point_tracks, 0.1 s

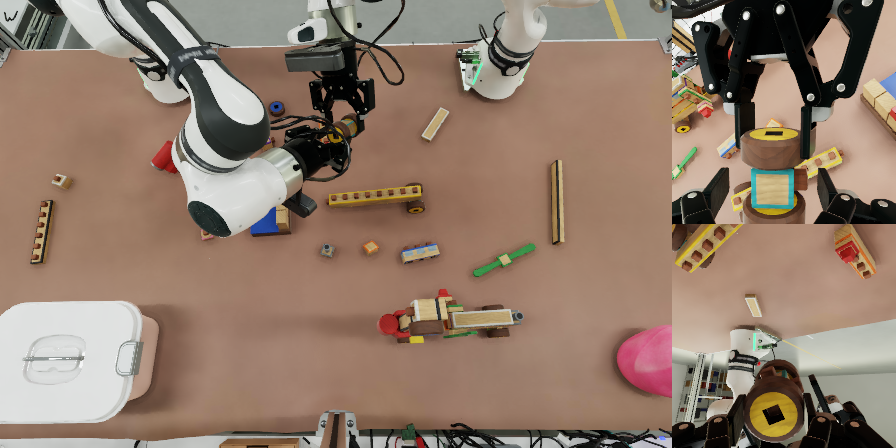R 3 -187 737, 53 -52 67, -82 -50 26, 52. L 21 -207 757, 13 84 53, -83 -20 51, 75. Camera 933, -2 -35 -94
0: (303.6, 157.5, 0.656)
1: (351.4, 143.1, 0.728)
2: (323.4, 128.2, 0.746)
10: (338.9, 69.7, 0.693)
11: (327.5, 127.6, 0.782)
12: (364.7, 130.3, 0.733)

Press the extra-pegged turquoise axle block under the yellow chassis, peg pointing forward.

0: (303.6, 157.7, 0.656)
1: (343.5, 139.2, 0.733)
2: (330.9, 132.5, 0.742)
10: (336.4, 71.4, 0.694)
11: (325.1, 128.5, 0.784)
12: (361.9, 131.8, 0.736)
